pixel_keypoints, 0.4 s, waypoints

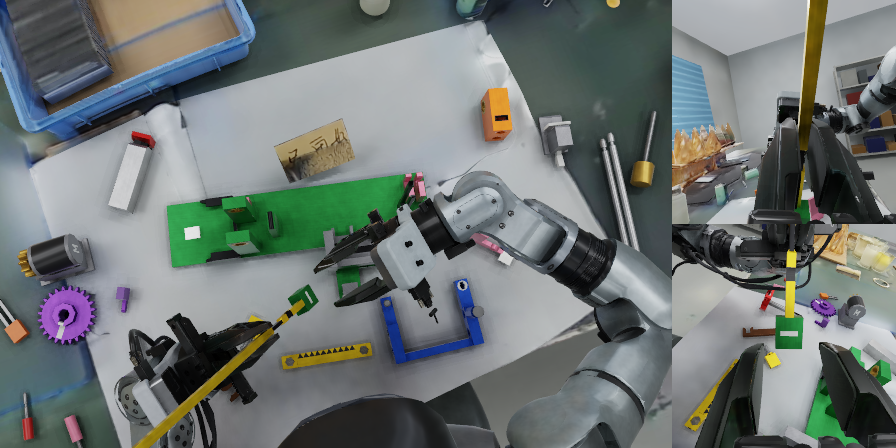R -2 61 648, -85 49 21, -51 -86 -6, 36. L -65 104 577, 78 -42 -47, 50 86 6, 7. Camera 824, 0 -18 -98

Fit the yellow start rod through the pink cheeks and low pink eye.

R569528513486645512457573512 L347724500436679500426652500
